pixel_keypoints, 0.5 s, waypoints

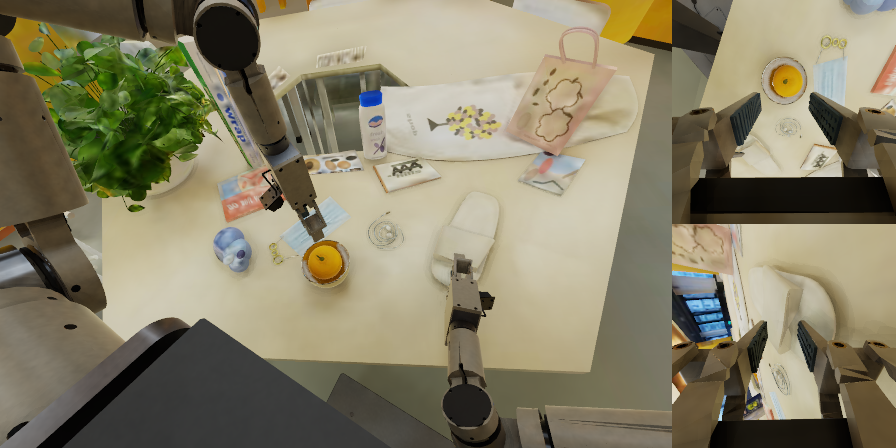R 250 88 599, 32 -40 86, 0 91 42, 33. L -46 1 519, 17 55 81, -49 -67 56, 50. Base. Head 32 58. Camera 624, -17 -56 -81

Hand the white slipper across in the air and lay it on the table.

R624610519623542518619571513 L455432500467483497482519503 B500500500 E499500
